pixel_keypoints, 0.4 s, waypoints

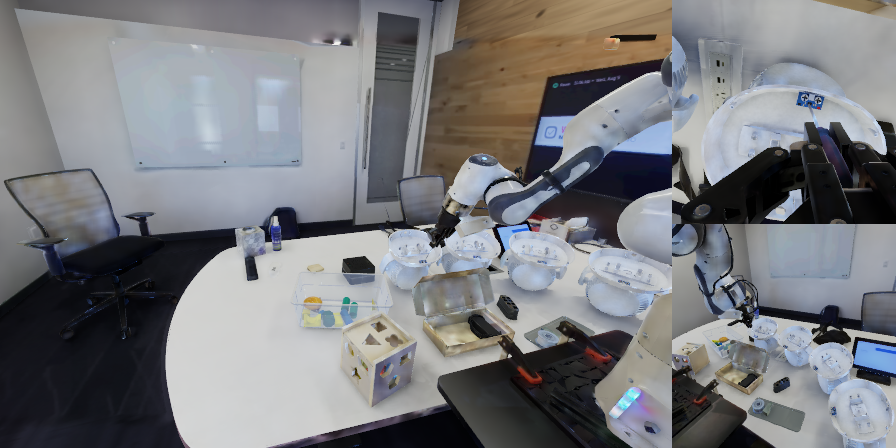R 353 71 968, -14 72 68, -90 20 -39, 14. Camera 655, 3 -94 -35

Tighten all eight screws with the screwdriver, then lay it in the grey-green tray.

R621482480609519479604521485
